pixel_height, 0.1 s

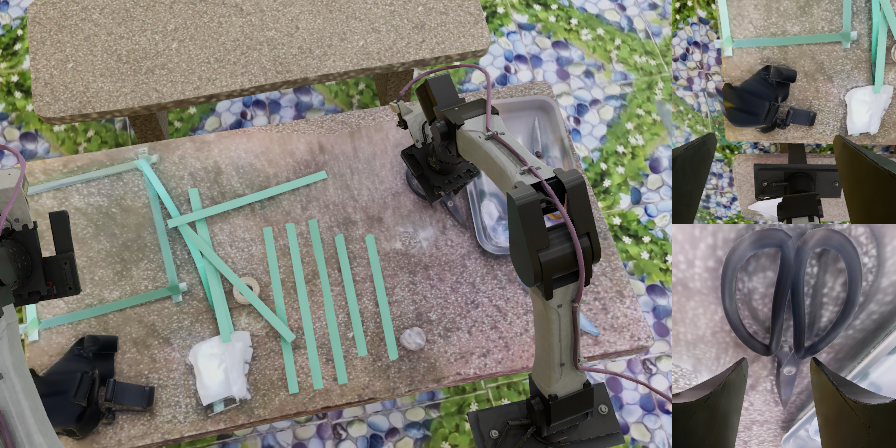R 185 1189 571, -10 98 14, 85 1 53, 47. L -377 900 306, -11 88 46, 98 2 19, 87. Camera 1212, 0 92 40, 100 0 0

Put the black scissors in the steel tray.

R445183051508501503501 L036283312500500500500
